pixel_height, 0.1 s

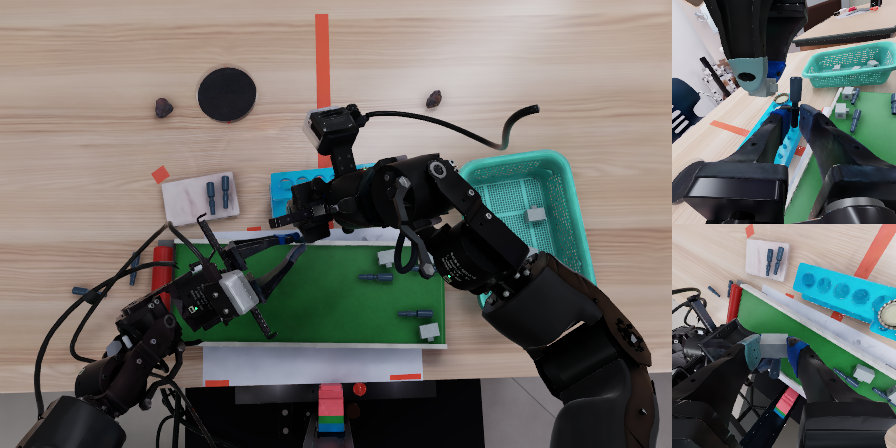R -28 692 133, -54 84 7, 80 49 34, 23. L -41 722 96, 86 4 51, 48 31 -82, 8. Camera 856, 1 99 17, 100 -1 0

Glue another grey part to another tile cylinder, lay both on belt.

R305211164500500500489 L294245134500500500492
